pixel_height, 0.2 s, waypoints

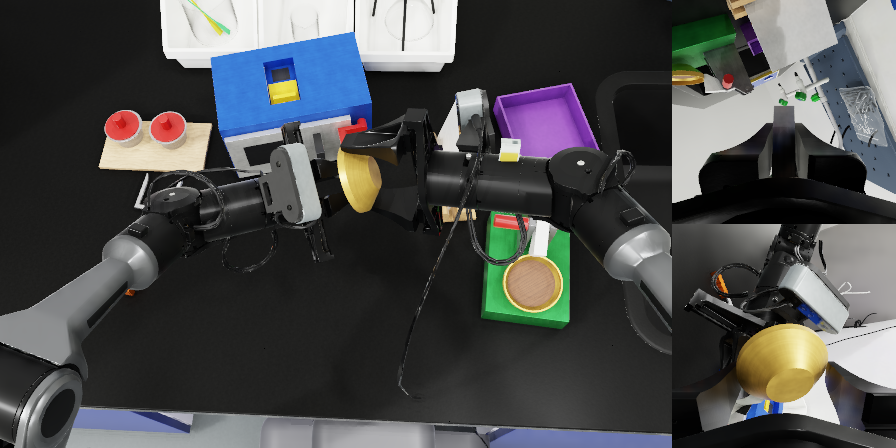R -4 588 328, -93 25 26, -17 -93 32, 75. L -4 651 352, 91 25 34, -22 -42 88, 16. Camera 845, -5 91 41, 100 5 0

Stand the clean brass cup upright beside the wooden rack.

R363172258500500500511 L361180194500500500484
